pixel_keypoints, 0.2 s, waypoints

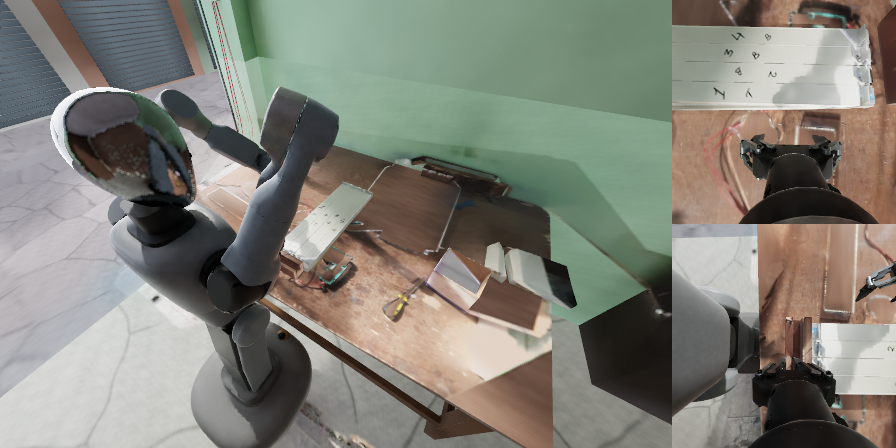R -236 142 925, -11 63 77, 54 -61 58, 16. L -235 -25 1181, 18 76 62, -54 61 -59, 103. Camera 874, 0 -70 -72

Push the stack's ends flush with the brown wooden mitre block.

R440539527440566528444561518 L446463500445504500461482500
